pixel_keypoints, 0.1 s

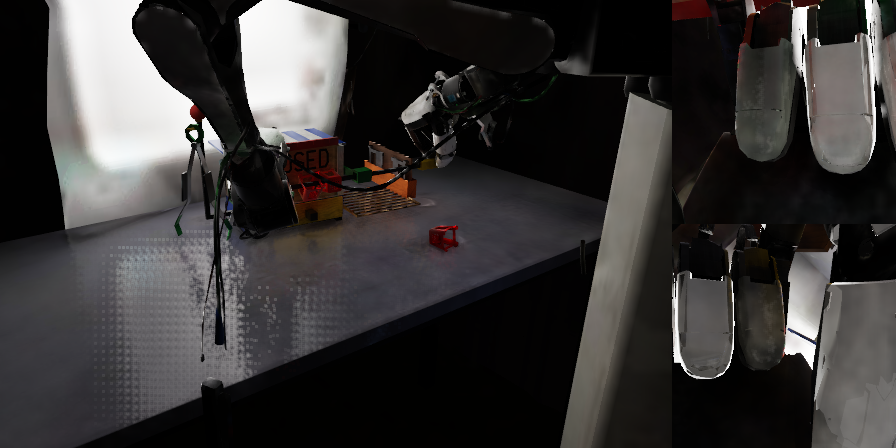R 197 -128 1095, -17 89 43, 46 46 -76, 14, tips 41 90 66, 42 50 71, 27 74 5, 41 73 -7, 56 69 -19. L -106 -54 935, 48 29 83, -26 -85 45, 30, tips 34 -101 74, 36 -45 77, 19 -74 13, 33 -75 -2, 47 -74 -14. Camera 412, 0 -92 -38

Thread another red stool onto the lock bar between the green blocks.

R614315500596401495602406505t500500500i500500500 L393409501436442494439457509t500500500
